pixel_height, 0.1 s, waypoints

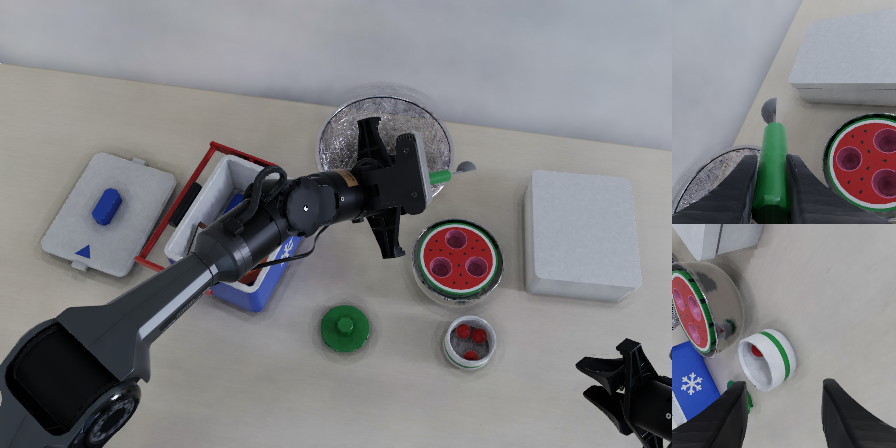R 327 851 220, -49 68 55, 32 72 -62, 40. L 99 712 429, 70 54 47, 20 48 -85, 16. Camera 963, 0 89 46, 100 0 0

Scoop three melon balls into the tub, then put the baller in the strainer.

R594379113500501501501 L406156252492503498485
